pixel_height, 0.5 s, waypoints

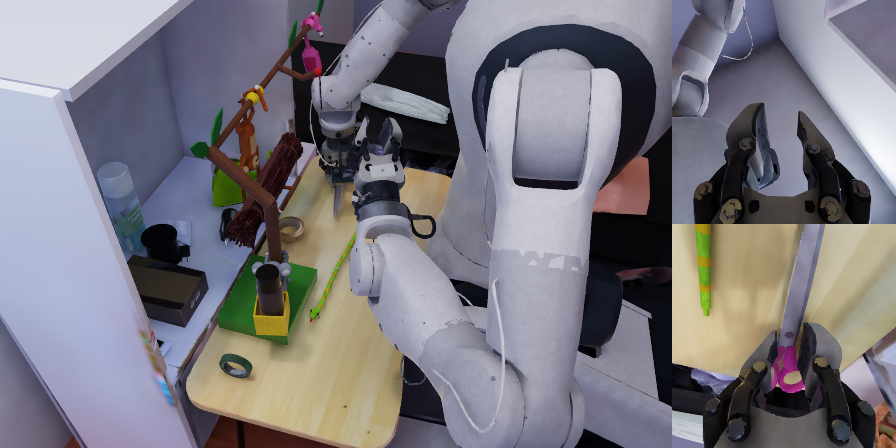R 5 944 1145, 2 100 -4, -100 2 -5, 20. L 59 551 813, -5 -43 90, -99 -12 -12, 28. Camera 957, 0 69 73, 100 0 0

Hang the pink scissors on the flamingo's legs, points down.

R350169062517481521480 L375124406500500500501
